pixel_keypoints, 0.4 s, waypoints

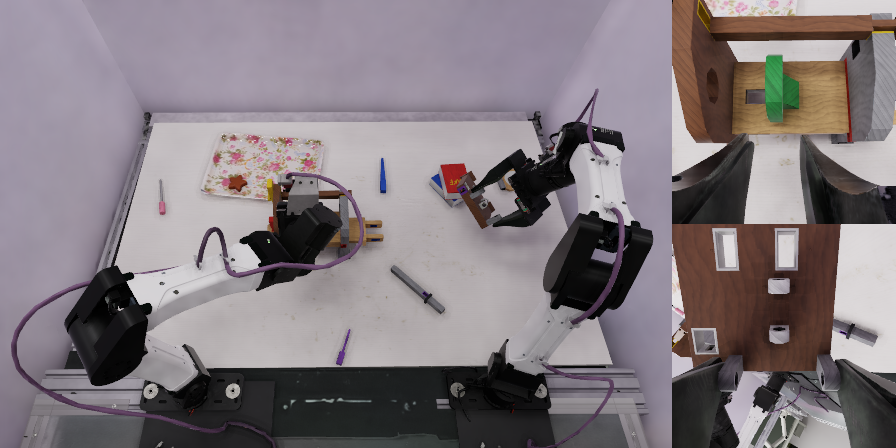R 322 -42 938, -47 26 84, 53 85 4, 76. L -68 6 933, -2 -47 88, 100 -2 1, 36. Camera 952, 0 -53 -85

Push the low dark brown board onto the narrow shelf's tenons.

R687430499627439483634478474 L465550500479504500455505500
